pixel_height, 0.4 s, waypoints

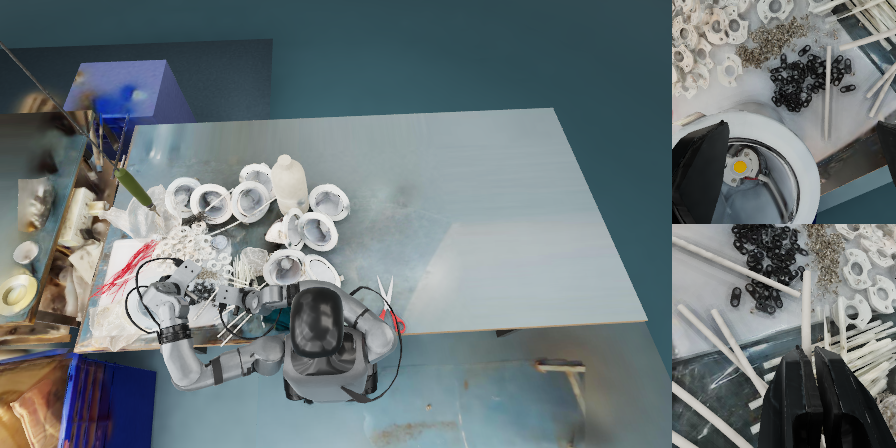R -321 1074 313, -67 66 35, 21 -29 93, 5. L -425 976 298, -3 92 39, 81 25 -53, 80. Camera 1151, 0 89 46, 100 0 0

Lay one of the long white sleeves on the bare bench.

R267264171489501504495 L187288174500500500500
